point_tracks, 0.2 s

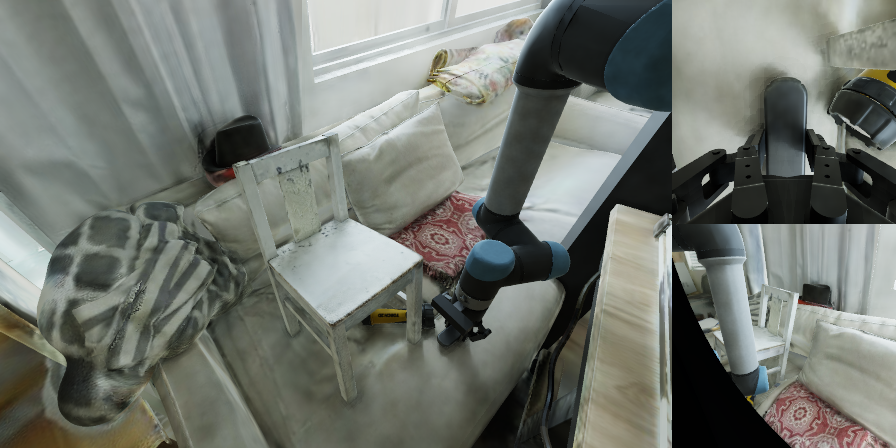R 312 271 744, 6 72 69, -55 -55 63, 35. Camera 825, -6 -72 -69
0: (468.6, 304.2, 0.661)
1: (465.3, 337.4, 0.726)
2: (448.1, 320.7, 0.761)

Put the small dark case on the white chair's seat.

0: (470.7, 298.4, 0.635)
1: (460.2, 327.2, 0.712)
2: (453.8, 320.9, 0.725)
